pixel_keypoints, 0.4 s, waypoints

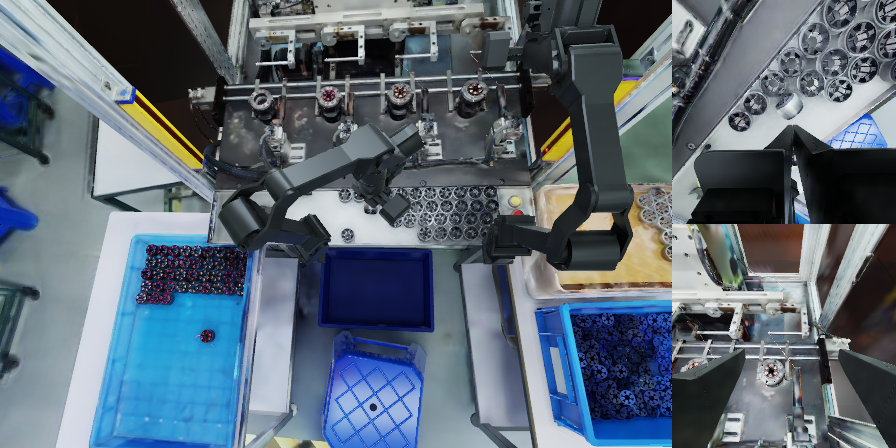R 360 -348 695, 7 -56 83, 99 -2 -10, 86. L 81 -60 851, 7 30 95, 68 68 -27, 0. Camera 1022, -11 -28 -95

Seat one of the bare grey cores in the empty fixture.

R711247500657234500714229500 L535433511537469510531460510
